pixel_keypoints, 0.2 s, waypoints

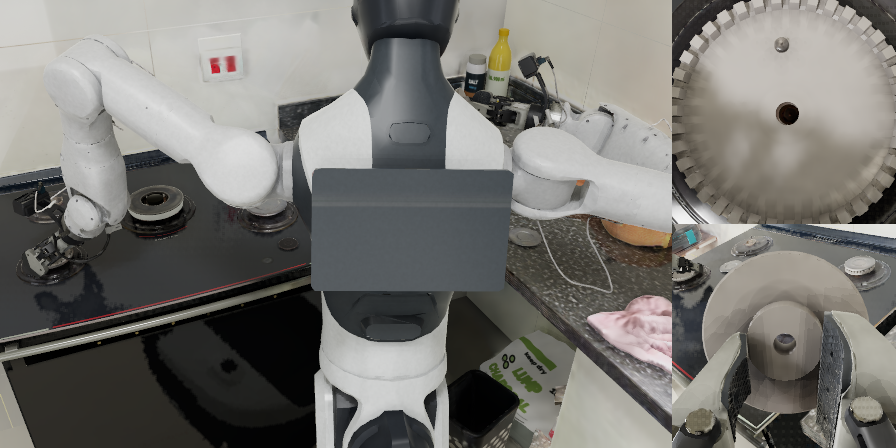R 277 -242 1355, -93 -26 27, 35 -34 87, 28. L -618 66 1453, -65 42 64, 45 -46 76, 117. Camera 856, 0 -84 -55

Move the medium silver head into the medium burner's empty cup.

R694341500634325509636322491 L241515502236531492202565513
